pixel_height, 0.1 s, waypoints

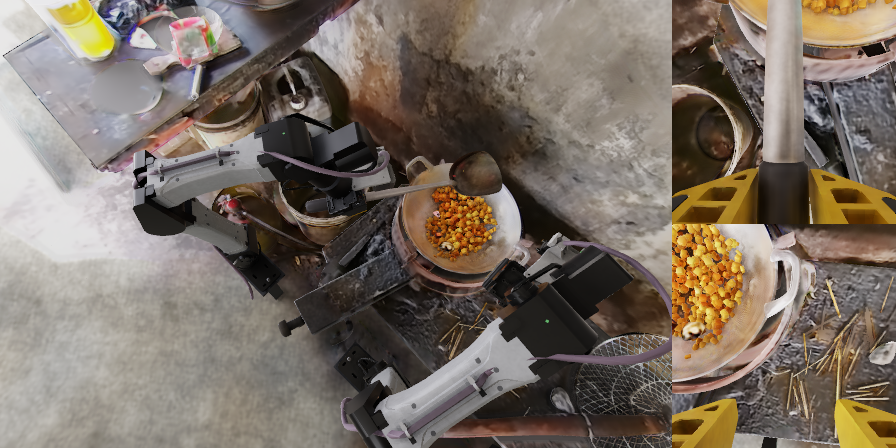R 313 596 122, 33 87 36, 75 -1 -66, 48. L 46 651 318, 46 88 9, 20 0 -98, 23. Camera 907, 0 93 37, 100 0 0

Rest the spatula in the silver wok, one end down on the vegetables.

R517287310500500500501 L367218213497511519477
